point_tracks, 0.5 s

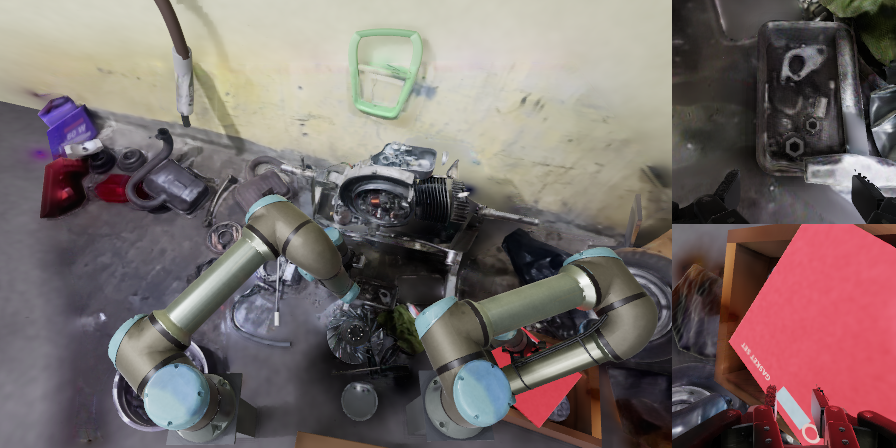R 650 433 1299, 61 47 64, -79 24 57, 32. L 67 218 1587, 28 57 77, -28 82 -50, 87. Camera 1547, 0 -52 -85
0: (519.7, 343.6, 1.223)
1: (539.0, 353.1, 1.285)
2: (522.4, 353.9, 1.314)
10: (344.6, 263.1, 1.494)
11: (349.0, 289.3, 1.560)
12: (355.8, 266.1, 1.614)

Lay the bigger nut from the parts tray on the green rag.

0: (519.7, 343.6, 1.222)
1: (539.0, 353.1, 1.285)
2: (522.4, 353.9, 1.314)
10: (354.3, 266.9, 1.494)
11: (356.4, 286.1, 1.579)
12: (359.5, 275.2, 1.604)
